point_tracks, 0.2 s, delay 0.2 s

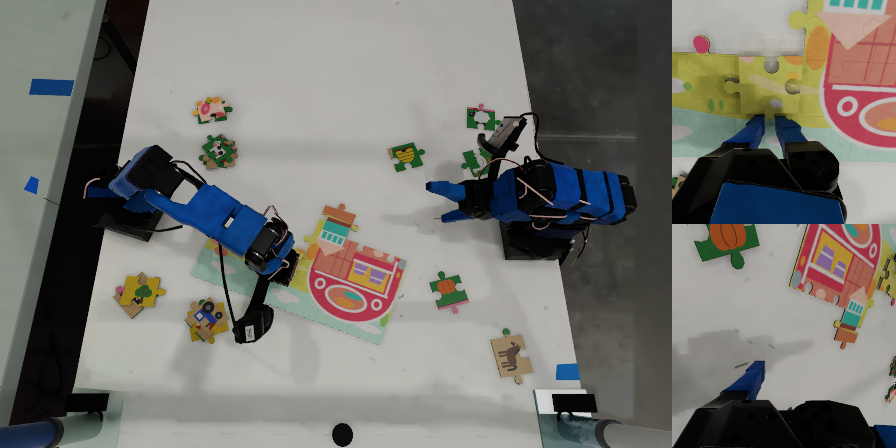R 162 -15 629, -59 27 76, -81 -21 -55, 114. L -79 83 631, 0 37 93, 95 28 -11, 8. Camera 636, 1 -37 -93
0: (511.6, 188.2, 0.538)
1: (467.9, 223.4, 0.666)
2: (410.1, 204.3, 0.593)
10: (274.1, 254.4, 0.520)
11: (293.4, 280.3, 0.629)
12: (276.4, 275.0, 0.633)

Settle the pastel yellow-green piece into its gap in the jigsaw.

10: (274.8, 255.2, 0.522)
11: (293.5, 280.7, 0.632)
12: (276.5, 275.4, 0.635)
